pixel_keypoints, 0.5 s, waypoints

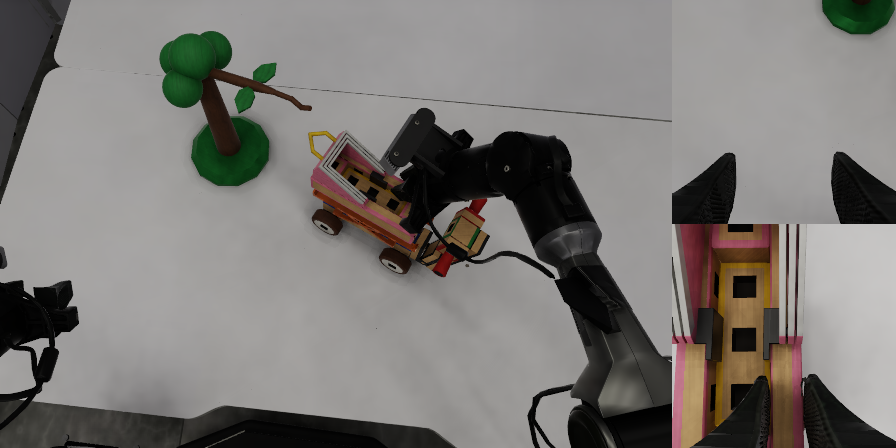R 91 -51 724, -44 4 90, 53 -80 29, 15. L -338 77 624, 1 -26 97, 100 1 -1, 49. Camera 870, 0 -35 -94

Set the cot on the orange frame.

R631417511569445512576427507 L142672500238601500174599500
